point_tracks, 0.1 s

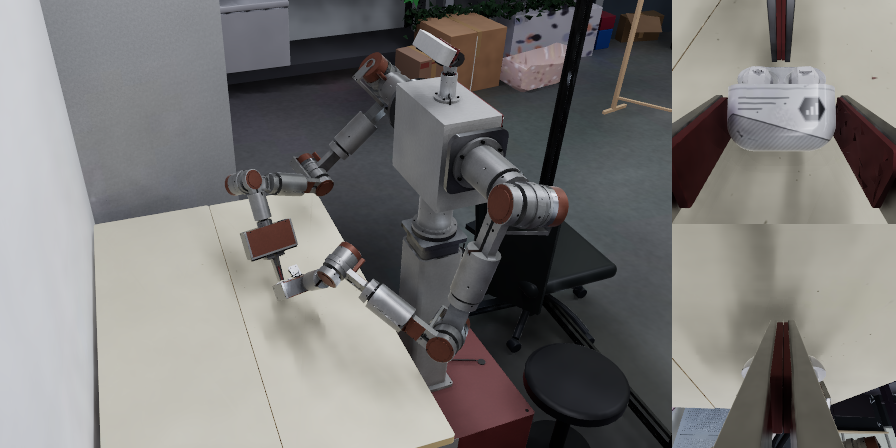R -167 155 1942, 26 96 10, 86 -28 43, 0. L -132 181 1890, -38 17 91, 86 -29 42, 53. Camera 1290, 0 -83 -56
0: (268.7, 237.6, 1.930)
1: (276.8, 277.2, 1.938)
2: (282.8, 275.1, 1.946)
10: (304.5, 283.0, 1.781)
11: (301.7, 282.4, 1.905)
12: (279.1, 290.8, 1.874)

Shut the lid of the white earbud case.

0: (267.9, 241.6, 1.949)
1: (277.5, 280.8, 1.945)
2: (283.5, 278.6, 1.954)
10: (304.8, 281.8, 1.783)
11: (296.0, 283.1, 1.899)
12: (285.9, 286.9, 1.885)
